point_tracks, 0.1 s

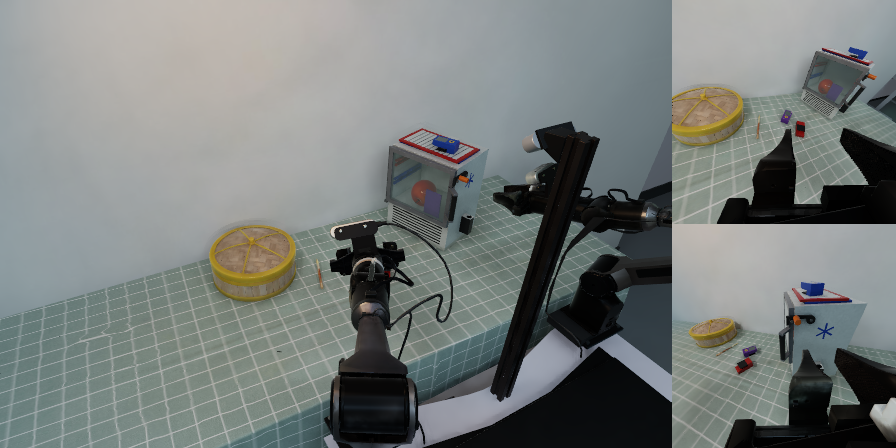R 406 -74 1150, -68 -23 70, 72 -40 57, 37. L 64 53 990, 4 -25 97, 98 -16 -9, 68. Camera 841, 0 -82 -58
0: (553.1, 203.7, 1.066)
1: (497.6, 197.9, 1.134)
2: (509.7, 189.4, 1.166)
10: (367.8, 269.0, 0.874)
11: (387.6, 246.2, 0.987)
12: (345.8, 252.6, 0.994)

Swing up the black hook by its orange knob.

0: (543.1, 198.0, 1.071)
1: (487.9, 191.0, 1.133)
2: (499.5, 182.4, 1.166)
10: (373.8, 255.6, 0.885)
11: (394.1, 233.3, 0.994)
12: (356.4, 237.6, 1.005)
